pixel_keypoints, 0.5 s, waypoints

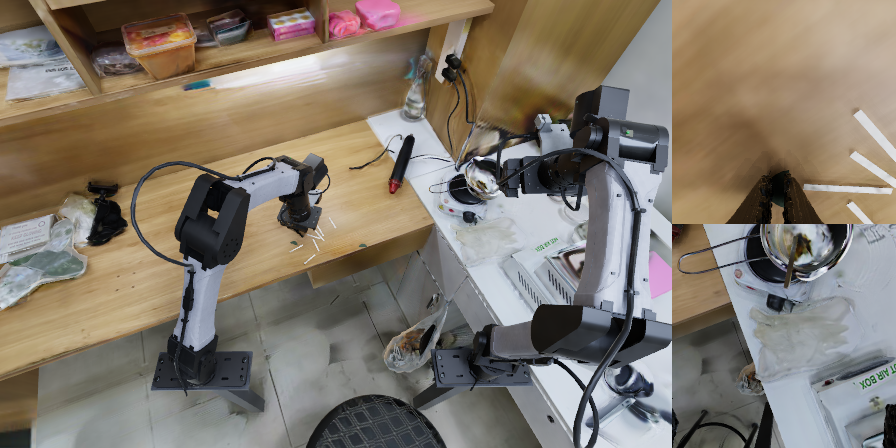R 372 -75 701, 0 10 99, 100 -1 0, 94. L -92 20 989, 1 54 84, 96 23 -15, 8. Camera 857, 0 -54 -84

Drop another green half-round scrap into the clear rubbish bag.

R728420500 L471475445482512455474508456
